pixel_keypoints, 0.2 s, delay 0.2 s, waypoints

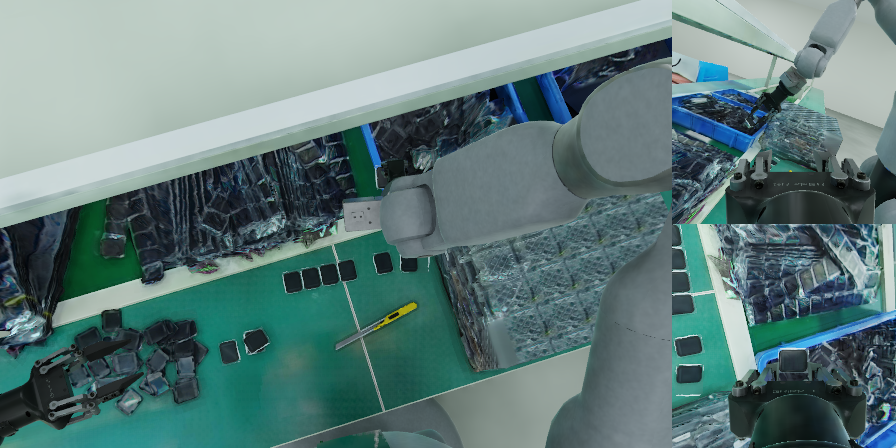R 87 -75 1072, -5 -24 97, -10 -96 -25, 35. L -273 178 857, 89 -37 27, 46 72 -52, 51. Camera 1157, 0 -26 -97

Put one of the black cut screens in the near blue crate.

R565431505556431504554392506 L203761500304739499287667502
